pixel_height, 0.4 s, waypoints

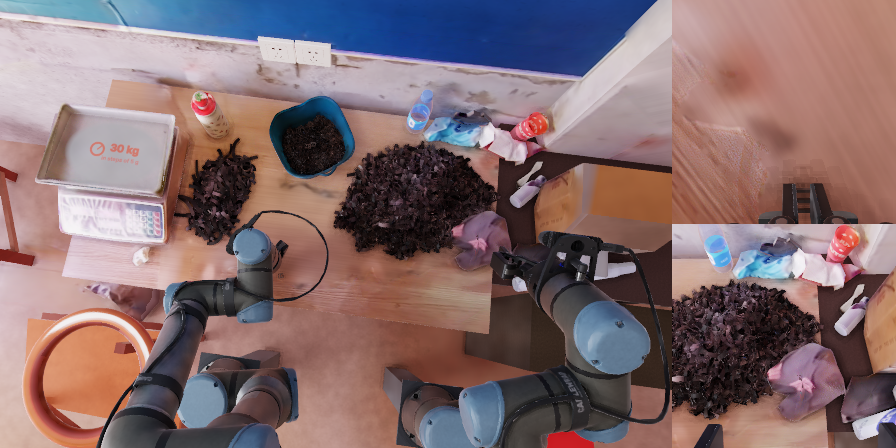R 350 829 118, 7 87 48, 99 0 -13, 87. L -172 1231 144, 0 100 0, 61 0 79, 11. Camera 1254, 0 98 21, 100 0 0

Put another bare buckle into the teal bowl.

R525254425500500500501 L270263082500500500489
